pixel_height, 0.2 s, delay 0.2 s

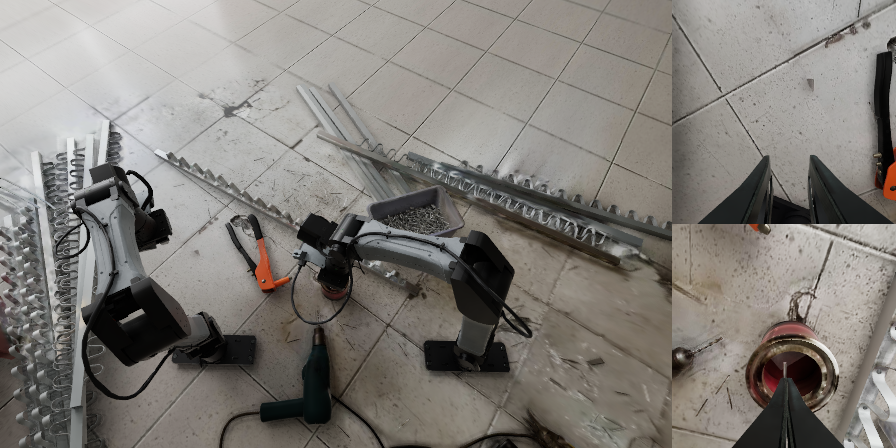R -12 821 321, -15 99 3, 35 2 94, 0. L -426 735 379, -9 98 16, 90 1 43, 26. Camera 911, 0 87 50, 100 0 0

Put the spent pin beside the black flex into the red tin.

R333275091502502500499 L146234190506505502499
